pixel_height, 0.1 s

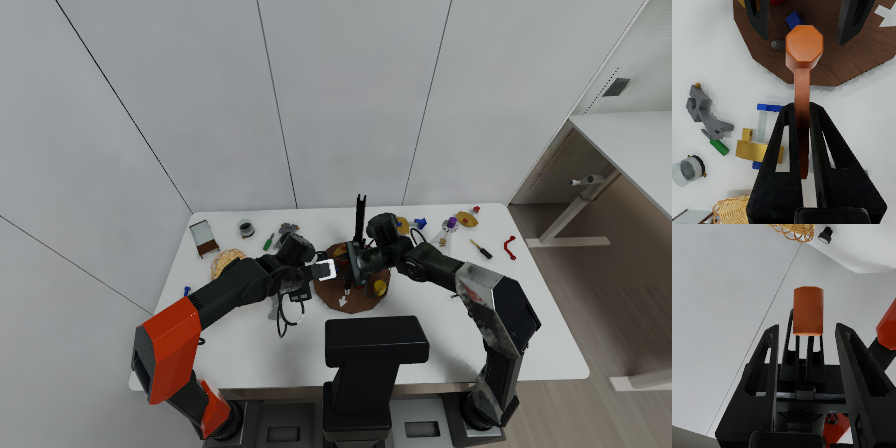R -29 653 362, -89 45 4, 20 46 -86, 33. L -81 660 353, 29 81 51, 21 46 -86, 7. Camera 831, -2 79 62, 100 2 0

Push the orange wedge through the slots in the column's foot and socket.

R328271175500500500501 L310274171500500500493
